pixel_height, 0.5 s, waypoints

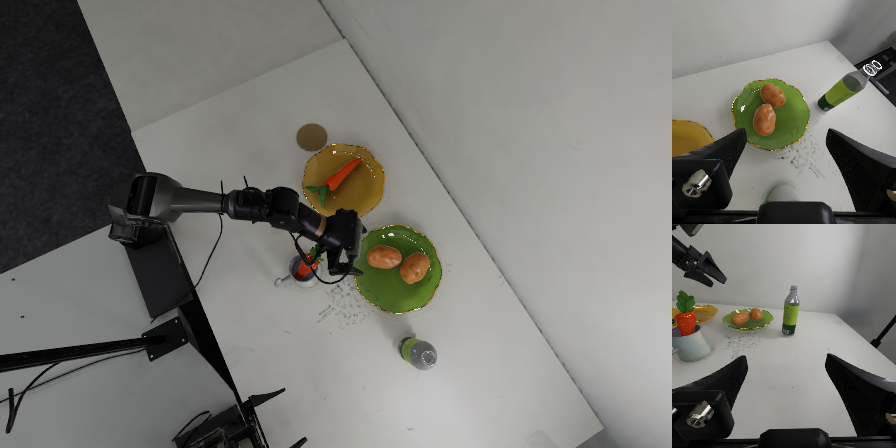R -100 790 -214, 87 24 44, 47 -11 -87, 100. L 52 747 140, 69 69 -24, -12 -22 -97, 99. Camera 955, 0 96 26, 100 0 0

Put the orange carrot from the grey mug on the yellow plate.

R290417165 L299253193513483513501
